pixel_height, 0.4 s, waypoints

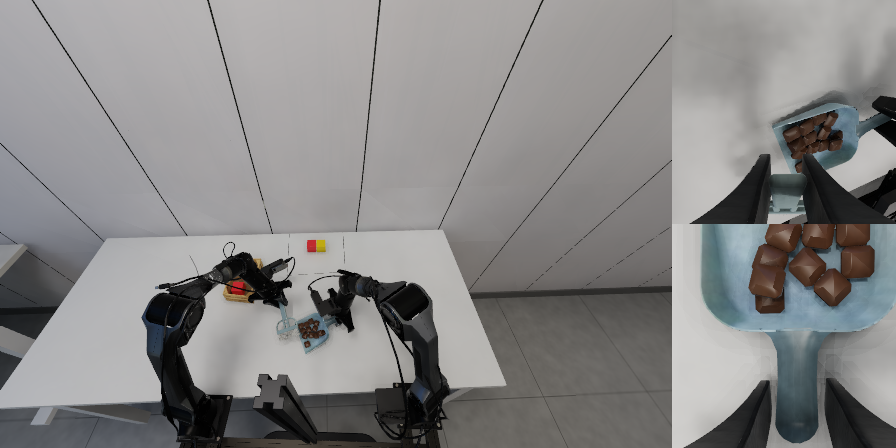R 3 937 383, -20 97 -10, -44 0 90, 32. L -186 868 413, 46 87 -15, 89 -45 13, 18. Camera 967, 0 74 67, 100 0 0

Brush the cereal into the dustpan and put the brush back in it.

R336319029500500500468 L285308077474472511482
